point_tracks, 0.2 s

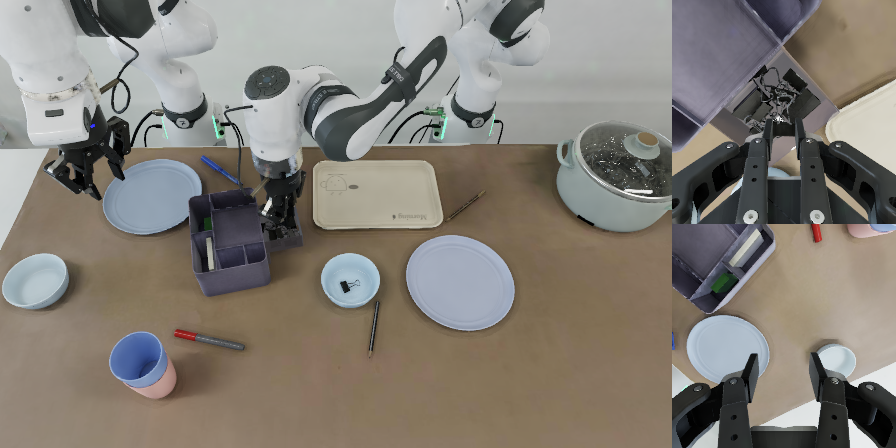R -379 -67 769, -8 59 81, -51 67 -54, 48. L -104 -16 976, -1 57 82, 51 -70 50, 24. Camera 886, 2 -58 -81
0: (79.8, 128.9, 0.672)
1: (122.1, 170.9, 0.787)
2: (89.9, 196.8, 0.750)
10: (281.0, 178.7, 0.878)
11: (292.2, 208.9, 0.987)
12: (280.3, 223.6, 0.965)

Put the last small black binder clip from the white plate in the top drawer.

0: (79.8, 128.8, 0.672)
1: (122.2, 170.7, 0.788)
2: (89.7, 196.8, 0.750)
10: (280.6, 179.0, 0.872)
11: (288.0, 213.6, 0.975)
12: (282.4, 220.2, 0.965)
